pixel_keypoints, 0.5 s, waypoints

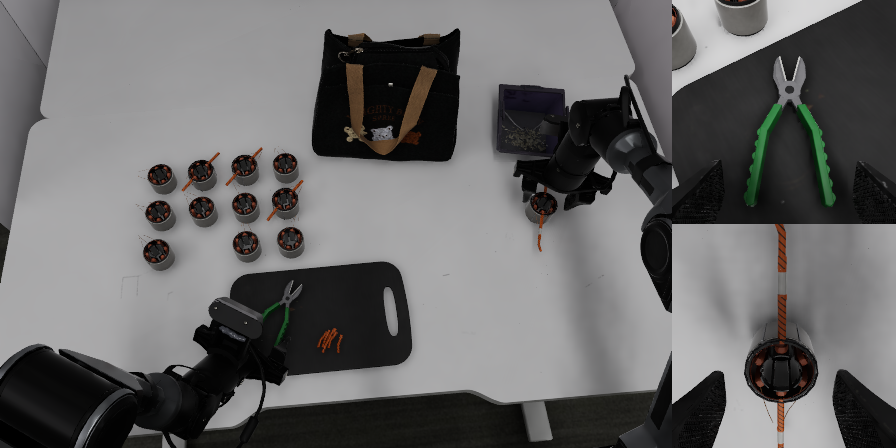R 353 -44 949, 1 43 90, 97 22 -12, 62. L -113 168 877, 33 -23 92, 89 41 -22, 72. Camera 897, -1 -44 -90

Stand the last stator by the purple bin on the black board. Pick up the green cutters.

R731416521680463519732479518 L390717507455685506402644507
